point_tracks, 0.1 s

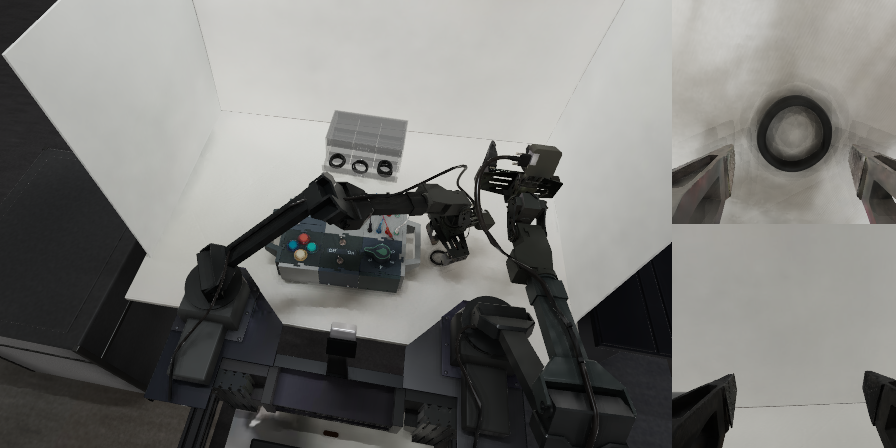R 354 -146 827, 12 -81 58, 99 13 -2, 67. L 275 73 1086, 0 57 82, 25 80 -55, 61. Camera 976, 0 -56 -83
0: (519.5, 197.4, 0.757)
1: (489.6, 148.9, 0.827)
2: (532.7, 154.5, 0.826)
10: (450.0, 226.0, 0.987)
11: (445.7, 264.6, 1.064)
12: (433.8, 239.2, 1.108)

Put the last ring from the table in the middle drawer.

0: (519.5, 197.5, 0.757)
1: (489.6, 148.9, 0.827)
2: (532.7, 154.5, 0.826)
10: (450.8, 229.6, 0.991)
11: (446.4, 267.8, 1.067)
12: (434.5, 242.1, 1.112)
